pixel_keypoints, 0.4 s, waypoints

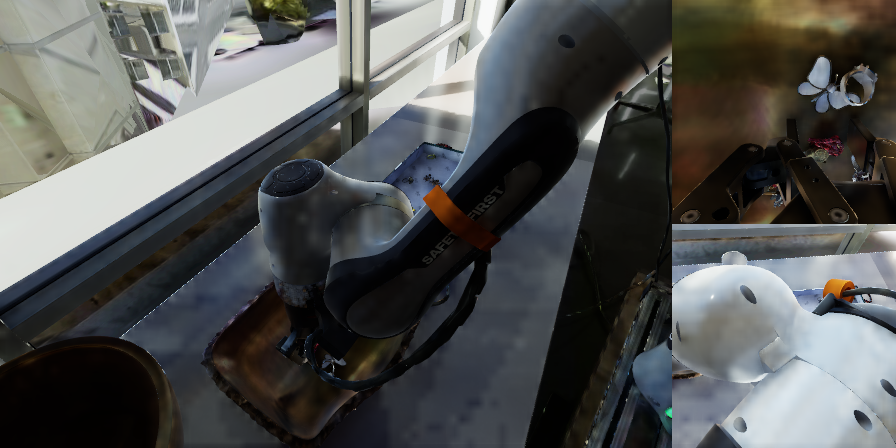R -32 208 603, 4 75 66, -59 55 -59, 42. Camera 574, -4 -75 -66

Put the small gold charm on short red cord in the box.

R475617493485676475477690514
